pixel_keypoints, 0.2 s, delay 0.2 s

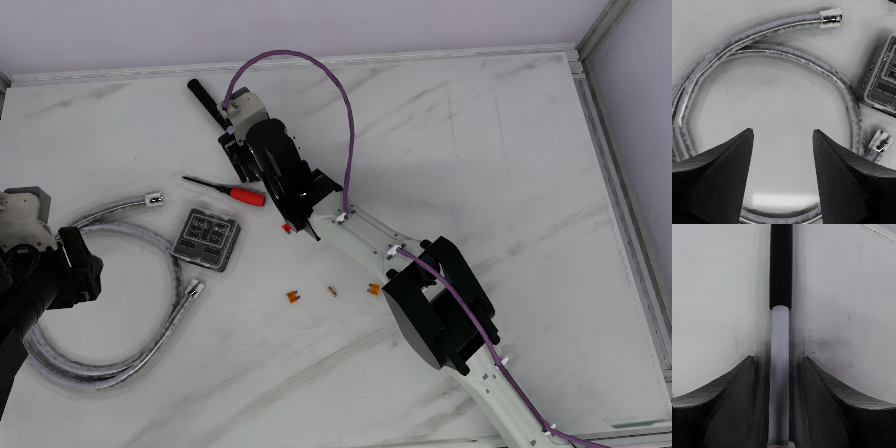R -168 -142 843, -59 -56 59, 78 -58 22, 40. L -362 55 650, -7 -47 88, 100 -8 4, 49. Camera 763, 1 -35 -94

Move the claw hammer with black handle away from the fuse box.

R441427487402380490411371479 L201641500270555500216561500
